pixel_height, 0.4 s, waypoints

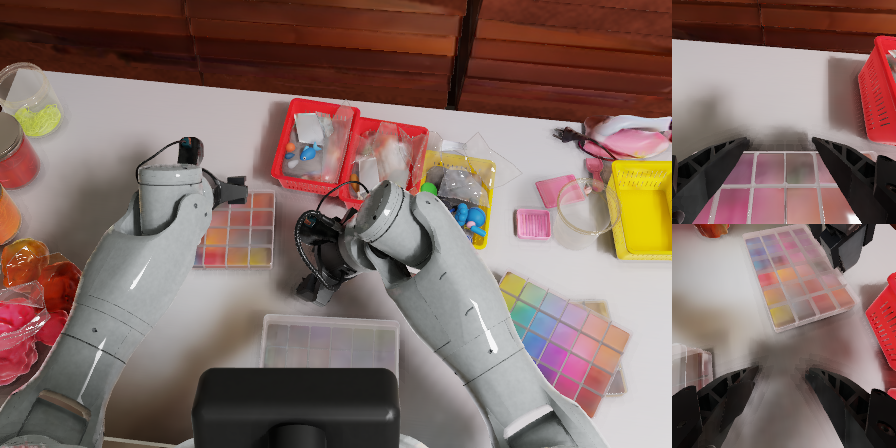R -36 1043 477, -48 86 17, 35 0 94, 62. L -203 1039 620, 0 80 60, 100 0 0, 78. Camera 1059, 0 88 47, 100 0 0

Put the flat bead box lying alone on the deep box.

R311271017500500500501 L204182034495520504501
